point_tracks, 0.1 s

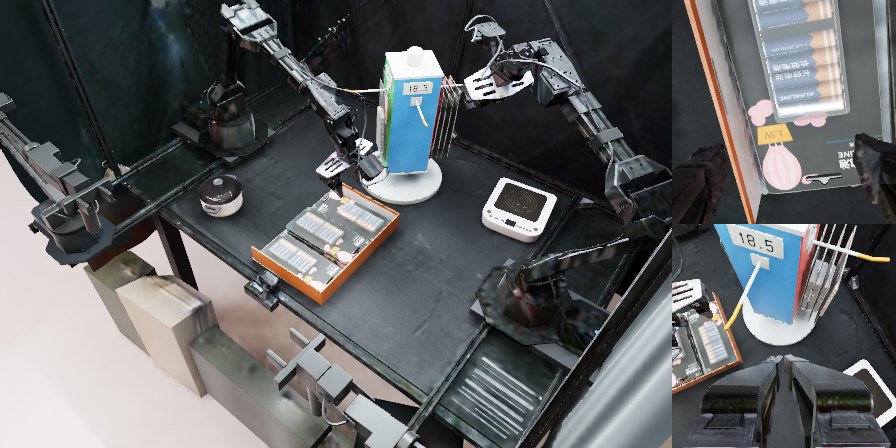R 285 -251 1073, -27 17 95, 89 -32 32, 0. L 33 -94 1269, 15 68 72, -72 57 -39, 55. Camera 963, 0 -69 -73
0: (505.6, 79.3, 0.960)
1: (468.1, 105.6, 1.070)
2: (475.8, 103.3, 1.076)
10: (342.2, 148.2, 1.183)
11: (338.3, 194.4, 1.255)
12: (359.8, 178.0, 1.284)

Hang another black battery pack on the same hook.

0: (505.6, 79.3, 0.959)
1: (468.1, 105.6, 1.070)
2: (475.8, 103.3, 1.076)
10: (352.6, 156.9, 1.175)
11: (338.8, 200.7, 1.248)
12: (362.8, 188.2, 1.279)
